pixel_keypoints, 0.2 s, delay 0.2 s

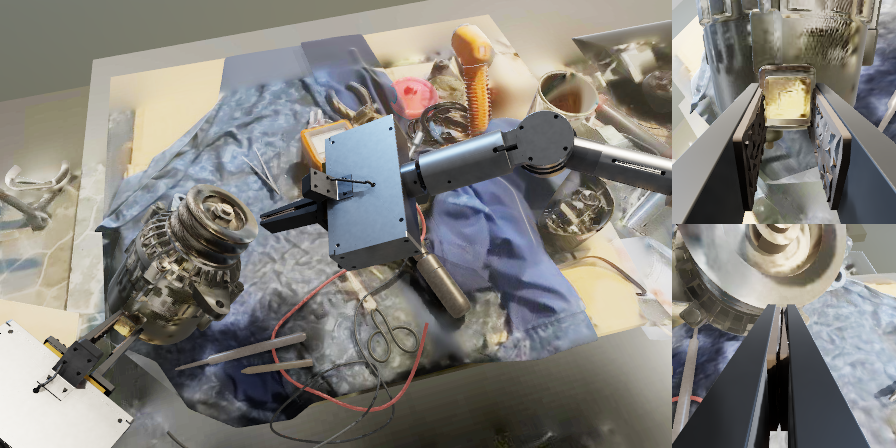R -70 -3 591, -89 26 38, -4 -87 49, 0. L -235 119 559, 29 -40 87, 76 65 5, 20. Camera 647, 0 -49 -87

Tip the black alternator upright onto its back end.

R534454509440510510440487510 L198780500293671499278654501
